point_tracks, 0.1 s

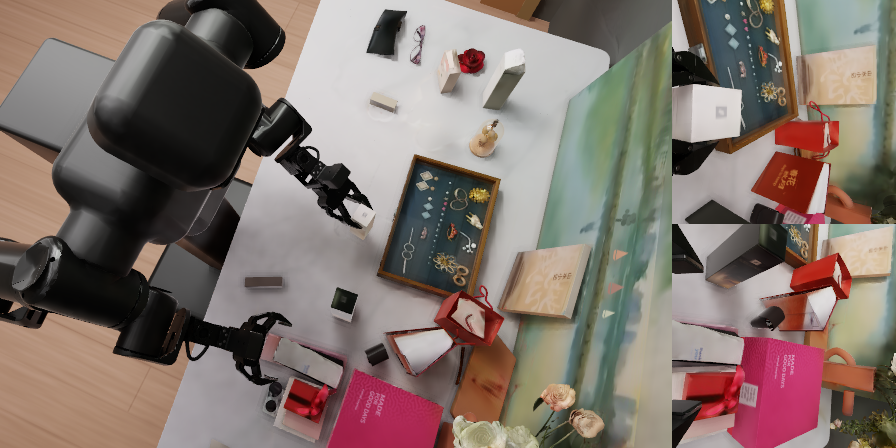R -106 282 977, 77 35 53, -23 93 -27, 107. L 64 -16 1095, 72 61 34, -56 80 -23, 43. Camera 1198, 0 -26 -96
0: (239.0, 341.3, 0.914)
1: (295.2, 323.7, 0.994)
2: (279.9, 382.5, 0.960)
10: (326.9, 186.6, 1.054)
11: (355.2, 227.8, 1.088)
12: (369.2, 207.5, 1.102)

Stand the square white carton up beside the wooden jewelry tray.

10: (323.5, 195.0, 1.048)
11: (360.8, 224.0, 1.090)
12: (364.1, 216.9, 1.095)
